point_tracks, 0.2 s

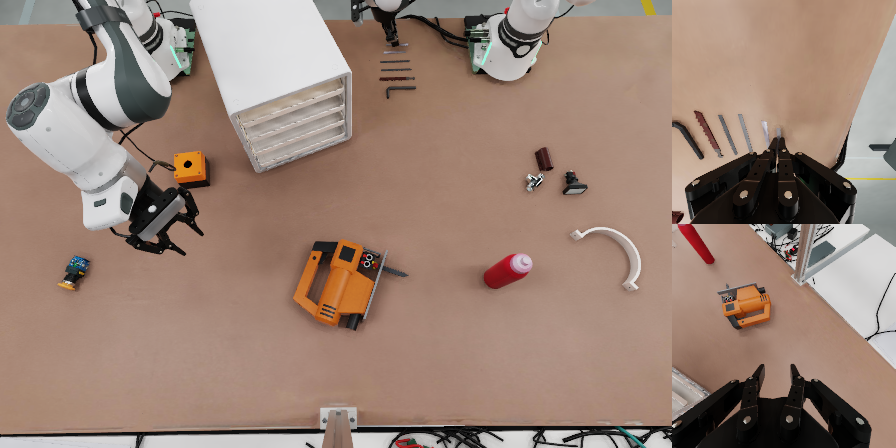R -292 32 791, 31 53 79, -60 75 -27, 45. L 185 -570 1252, 35 32 88, -1 -94 34, 6. Camera 1010, -1 -34 -94
0: (147.0, 206.1, 0.696)
1: (199.9, 227.9, 0.800)
2: (176.7, 253.1, 0.782)
10: (385.9, 11.6, 1.146)
11: (394.8, 38.4, 1.256)
12: (395.3, 44.9, 1.247)

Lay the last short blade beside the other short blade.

0: (147.0, 206.1, 0.696)
1: (199.8, 227.9, 0.800)
2: (176.7, 253.0, 0.782)
10: (382.5, 9.6, 1.151)
11: (391.9, 37.0, 1.260)
12: (392.4, 42.0, 1.253)
